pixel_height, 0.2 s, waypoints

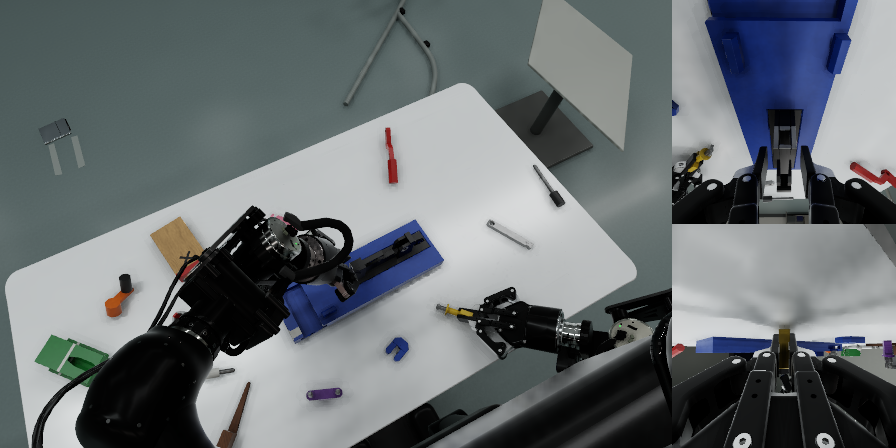R 243 829 222, -81 50 30, -35 -1 -94, 10. L 24 758 292, 45 86 25, -49 0 87, 32. Camera 847, 0 89 45, 100 0 0

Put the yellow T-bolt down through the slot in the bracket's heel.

R469311047500500500490 L349267089500500500499
